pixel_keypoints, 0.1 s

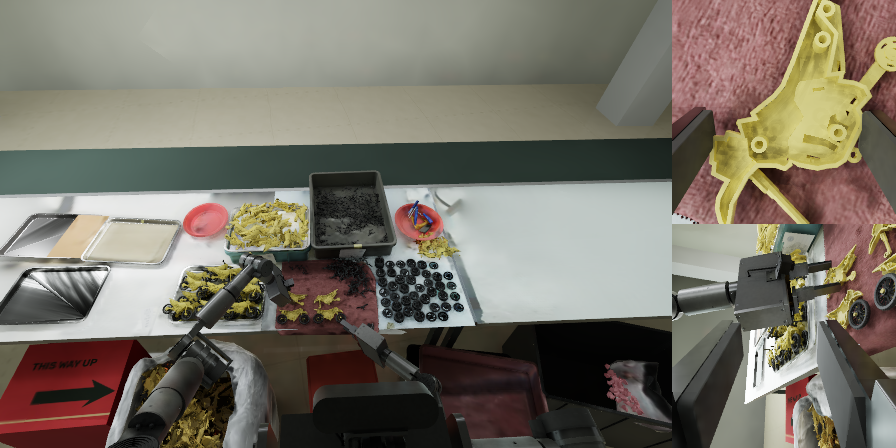R 32 332 1152, -72 -37 58, 25 65 72, 28. L -179 279 1381, 37 53 77, 35 69 -64, 56. Camera 1214, 1 -69 -72

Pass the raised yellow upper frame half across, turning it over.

R540683501509648504511655498 L439588500457616503452597497
